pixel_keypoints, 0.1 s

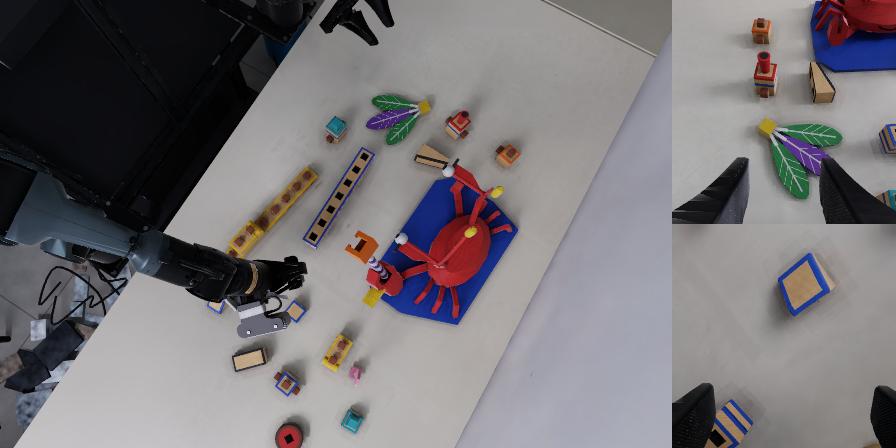R -107 105 866, 28 16 94, -94 26 24, 83. L 76 -346 853, 61 60 52, -63 76 -15, 41. Camera 964, 0 -21 -98

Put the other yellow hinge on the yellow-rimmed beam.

R425600492479591496428629488 L502131500531230500554191501
